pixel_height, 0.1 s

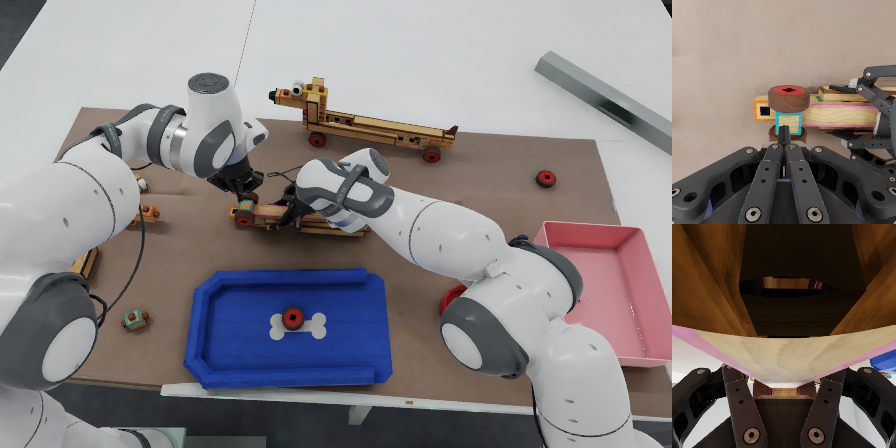R -139 940 579, -71 71 3, -5 0 -100, 64. L -212 850 582, -1 100 0, 100 1 -5, 1. Camera 975, 2 86 51, 100 -2 0

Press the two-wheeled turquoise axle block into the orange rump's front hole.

R276217031499501500461 L243198113499502498501
